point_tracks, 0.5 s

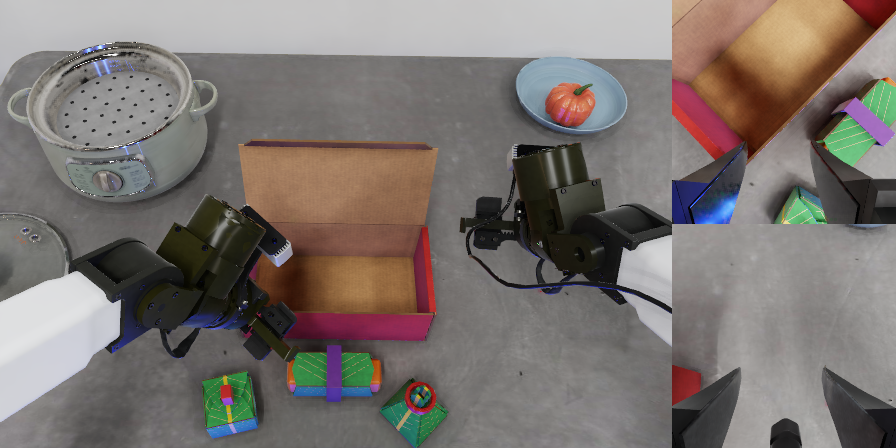R 229 1 687, 6 -7 100, 100 7 -5, 59. L -82 102 636, 28 25 93, 71 60 -38, 43. Camera 689, 1 -57 -82
0: (549.3, 232.1, 0.568)
1: (486.0, 222.1, 0.689)
2: (549.2, 226.7, 0.685)
10: (215.7, 298.7, 0.524)
11: (284.0, 329.5, 0.624)
12: (248.5, 293.8, 0.647)

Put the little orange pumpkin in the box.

0: (582.5, 199.2, 0.605)
1: (514.2, 186.7, 0.725)
2: (581.3, 192.1, 0.721)
10: (221.4, 304.1, 0.519)
11: (292.3, 353.6, 0.605)
12: (265.5, 301.9, 0.640)
